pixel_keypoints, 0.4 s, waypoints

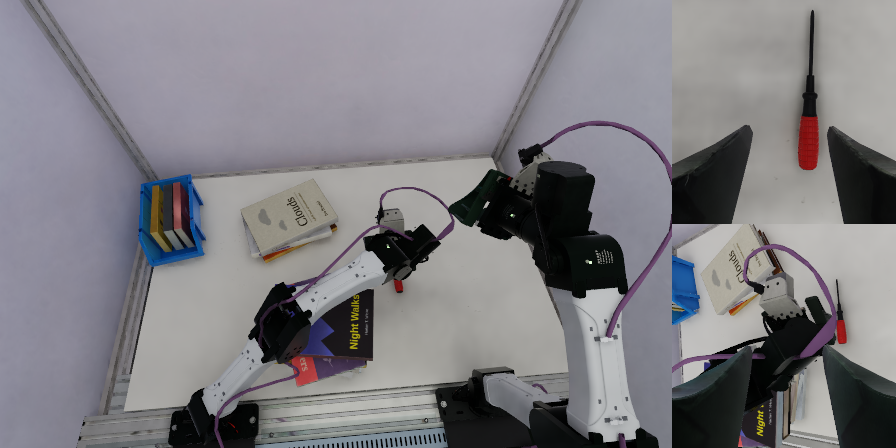R 243 -26 700, -30 -41 86, 86 27 42, 51. L 142 95 985, -1 -16 99, 99 -12 -1, 54. Camera 976, -2 -54 -84

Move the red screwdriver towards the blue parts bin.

R673520500616470501641485497 L573588517575564516550568513
